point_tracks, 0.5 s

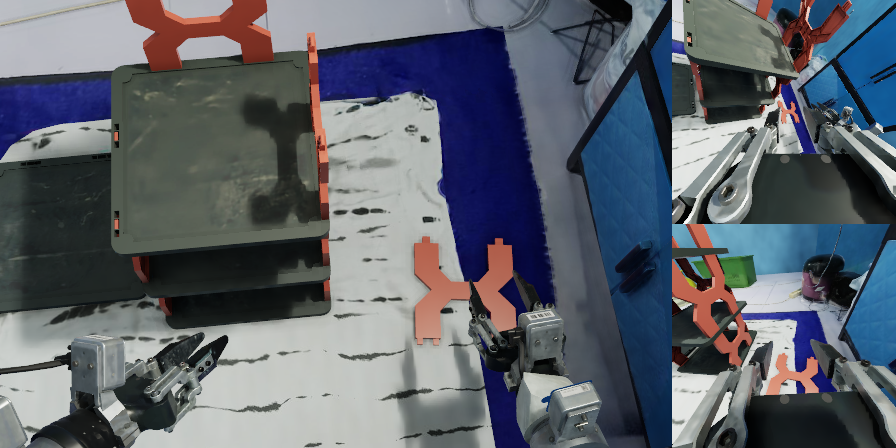R 192 71 1014, -20 -70 68, 98 -18 10, 55. L -126 116 821, 53 -44 72, 81 1 -59, 31. Camera 1188, 0 -37 -93
0: (530.1, 362.7, 0.932)
1: (464.7, 288.1, 1.011)
2: (523.8, 276.3, 1.018)
10: (120.1, 416.7, 0.735)
11: (227.0, 344.6, 0.806)
12: (189.6, 339.9, 0.836)

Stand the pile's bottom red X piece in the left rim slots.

0: (527.4, 375.7, 0.983)
1: (471.3, 305.4, 1.070)
2: (529.0, 298.8, 1.075)
10: (77.0, 469.0, 0.735)
11: (200.1, 406.7, 0.795)
12: (169.2, 399.1, 0.833)
